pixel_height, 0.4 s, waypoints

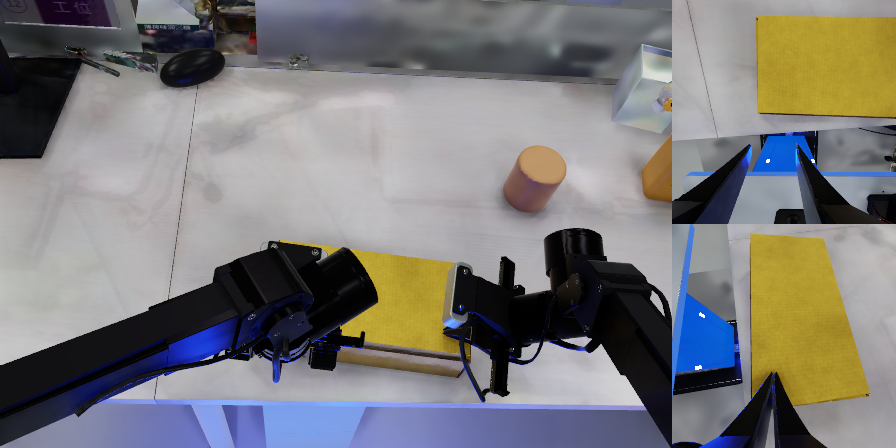R 208 765 298, -63 77 14, 20 -1 98, 0. L -8 718 262, 1 96 26, 100 2 -9, 49. Camera 857, 6 86 51, 100 -7 0

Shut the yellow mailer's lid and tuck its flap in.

R452335085500498500500 L284346139497502499501
